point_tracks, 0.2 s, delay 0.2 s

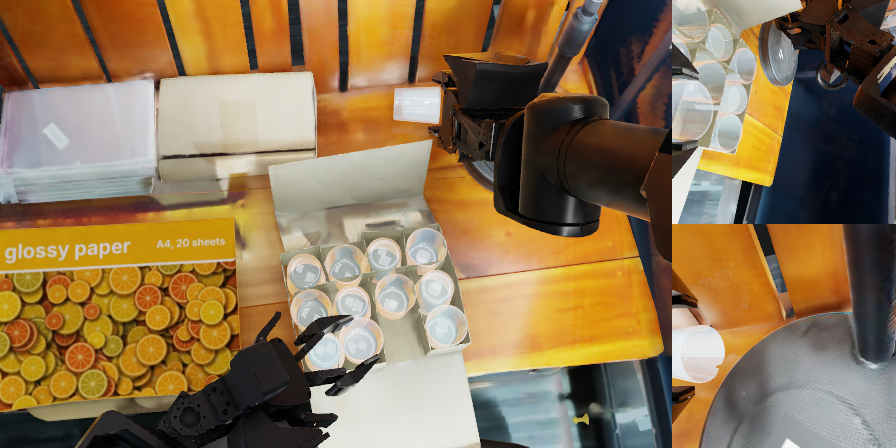R 139 -157 1012, -29 -30 91, -2 95 31, 58. L 21 134 867, 81 -34 47, 50 83 -26, 45. Camera 974, 0 -29 -96
0: (483.5, 121.1, 0.903)
1: (443.3, 74.6, 1.000)
2: (439.8, 133.8, 1.024)
10: (263.4, 390.4, 0.810)
11: (369.4, 368.7, 0.858)
12: (340.6, 318.8, 0.875)

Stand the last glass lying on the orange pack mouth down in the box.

0: (478.4, 121.3, 0.914)
1: (439.0, 75.5, 1.011)
2: (435.7, 133.9, 1.036)
10: (264.5, 390.7, 0.821)
11: (366.3, 364.2, 0.871)
12: (343.3, 324.4, 0.885)
